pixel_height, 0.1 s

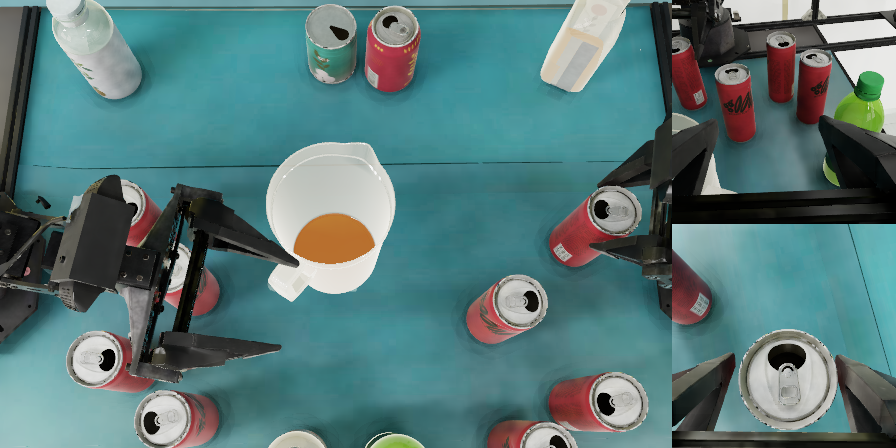R 276 676 208, -60 79 14, 22 -1 98, 63. L -54 535 91, 96 21 -17, -17 -1 -98, 65. Camera 807, -1 96 28, 100 1 0

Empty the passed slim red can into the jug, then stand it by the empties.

R603216125500501499501 L276302272500500500500
